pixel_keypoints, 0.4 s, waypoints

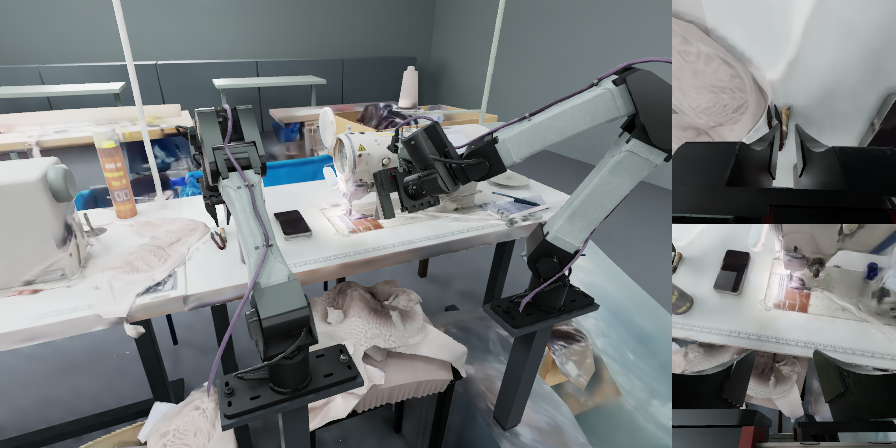R 132 -34 842, -42 8 91, 87 -24 42, 86. L -300 -12 978, -15 69 71, 91 -18 37, 22. Camera 480, 0 -89 -46

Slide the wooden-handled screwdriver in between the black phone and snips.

R592467500538487498577470502 L382441504393490505377494506
